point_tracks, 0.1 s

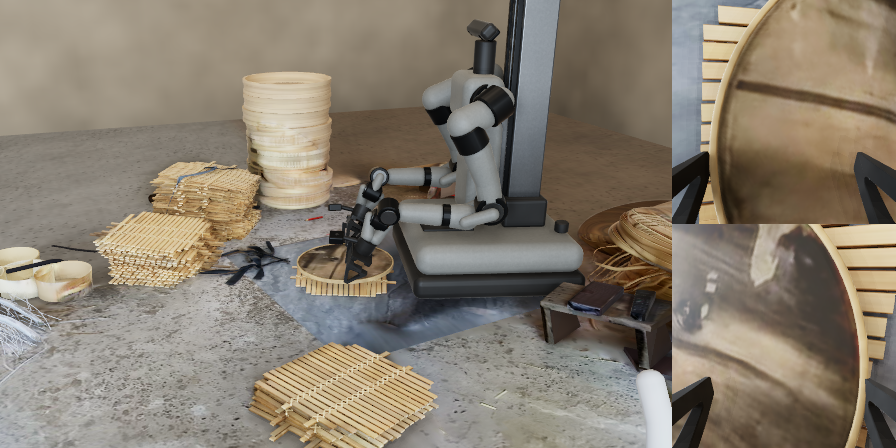R 35 64 2292, -43 90 -4, -13 -1 99, 90. L 36 140 2081, -47 72 51, 5 -56 83, 90. Base. Camera 908, 0 -94 -34
0: (362.0, 210.6, 2.297)
1: (349.0, 243.9, 2.238)
2: (344.3, 242.5, 2.347)
10: (367.6, 242.5, 2.020)
11: (348.7, 259.6, 2.127)
12: (347.2, 282.0, 2.036)
base: (0.000, 0.000, 0.000)

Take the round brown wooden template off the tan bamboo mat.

0: (362.2, 213.3, 2.277)
1: (349.7, 247.2, 2.217)
2: (344.6, 245.7, 2.326)
10: (368.3, 245.1, 2.000)
11: (348.8, 262.6, 2.106)
12: (348.1, 285.2, 2.015)
base: (0.000, 0.000, -0.001)
